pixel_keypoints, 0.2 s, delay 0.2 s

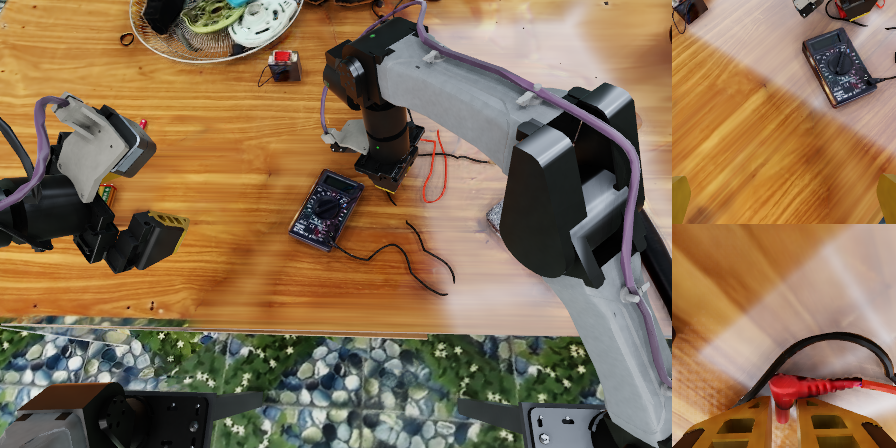R 96 -73 629, 21 45 87, 52 -80 29, 8. L -205 -34 432, 52 -18 84, 67 69 -26, 93. Camera 572, -4 -38 -93

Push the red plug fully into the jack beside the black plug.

R570375436556445463562431459 L194479500
